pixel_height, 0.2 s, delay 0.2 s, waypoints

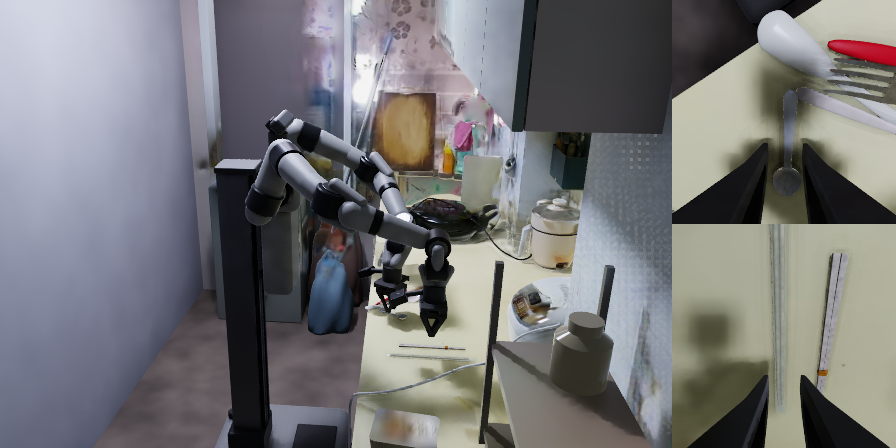R 247 802 1391, 0 100 0, 10 0 99, 22. L 162 854 1619, -1 100 -1, 59 1 81, 24. Base. Camera 882, 0 34 94, 100 0 0

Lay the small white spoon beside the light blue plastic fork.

R432330080499500500501 L390309021500500500499 B500500500
